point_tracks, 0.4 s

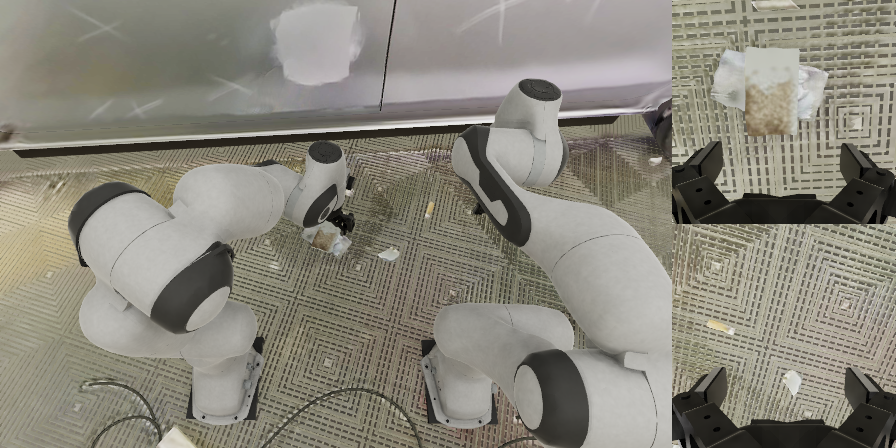R 329 -69 960, -3 47 88, -3 88 -47, 85. L -24 8 1110, -1 47 88, 93 32 -16, 85. Camera 1129, 0 -48 -88
0: (493.6, 164.3, 0.855)
1: (472.1, 176.6, 0.985)
2: (477.9, 214.1, 0.935)
10: (326.7, 204.4, 1.005)
11: (345.2, 233.3, 1.102)
12: (309.5, 221.0, 1.119)

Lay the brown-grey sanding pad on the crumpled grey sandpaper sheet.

10: (325.9, 204.5, 1.006)
11: (344.5, 233.4, 1.103)
12: (308.8, 221.2, 1.120)
